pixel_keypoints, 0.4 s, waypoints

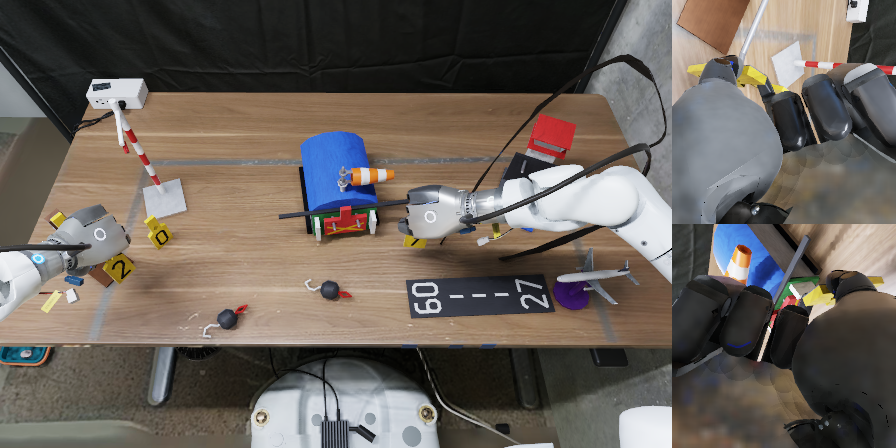R 166 -8 859, 6 -27 96, 99 13 -2, 18, tips -77 -149 222, -76 -176 223, -38 -138 130, -17 -140 127, 0 -150 119. L -436 51 822, -56 7 82, 53 -73 43, 19, tips -53 156 217, -55 186 219, -22 148 125, -2 150 121, 15 159 110. Camera 869, 0 -53 -85

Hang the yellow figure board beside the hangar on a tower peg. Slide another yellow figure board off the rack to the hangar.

R655493518639472516648476515l500500500 L281543494276539490268552500m500500500
